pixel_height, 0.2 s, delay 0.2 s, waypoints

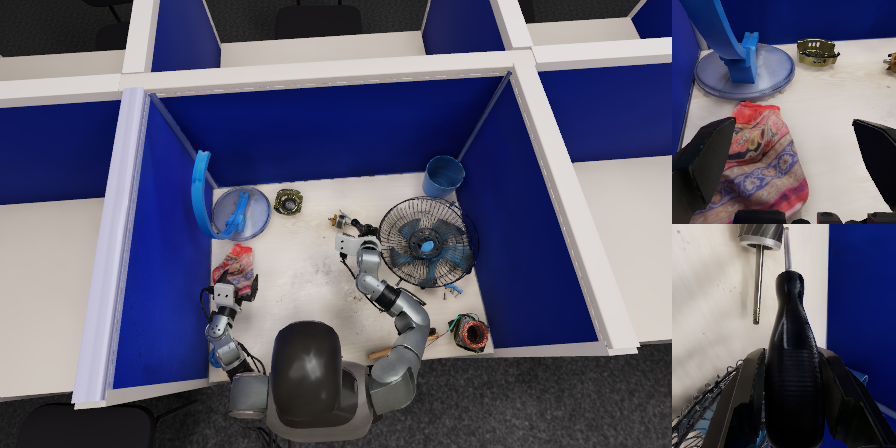R 87 985 346, 4 72 70, 11 -70 71, 31. L -270 1005 223, 18 29 94, 98 -3 -18, 82. Camera 1101, 0 94 35, 100 0 0

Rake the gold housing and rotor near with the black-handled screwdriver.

R367240113500501499469 L242275096
